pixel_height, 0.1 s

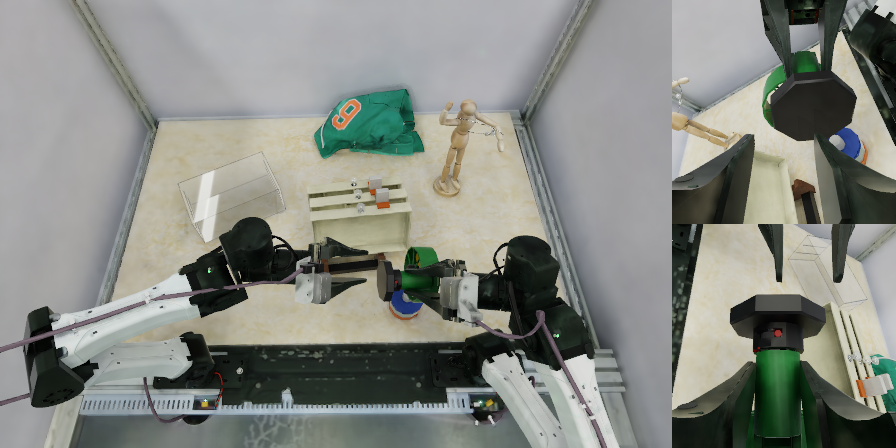R 110 674 266, -97 18 16, 5 -53 85, 32. L 24 648 284, 100 7 -4, -7 55 -83, 43. Camera 952, -3 87 50, 100 3 0

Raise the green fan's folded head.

R408273297519495498468 L357240309458513508457
